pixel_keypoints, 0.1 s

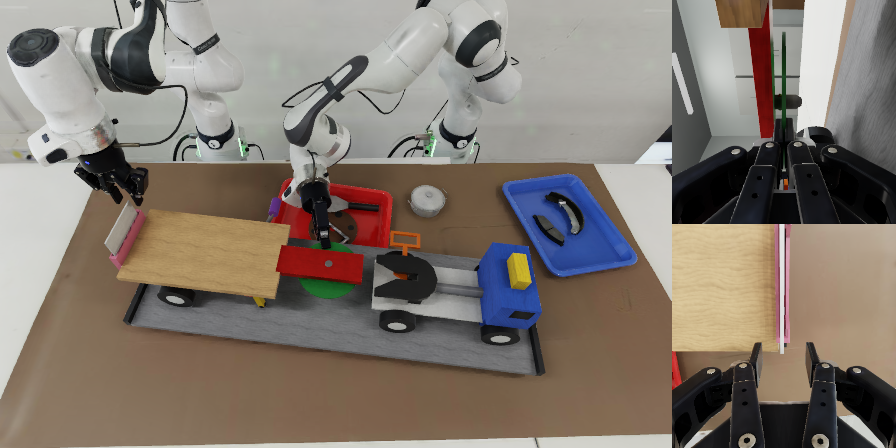R -441 -54 822, -4 58 81, -99 -11 3, 41. L -23 48 890, 20 82 -54, -5 56 83, 4. Camera 907, 3 -58 -81

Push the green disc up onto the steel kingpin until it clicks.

R269402500306464500281460500 L481468494490531488490525495
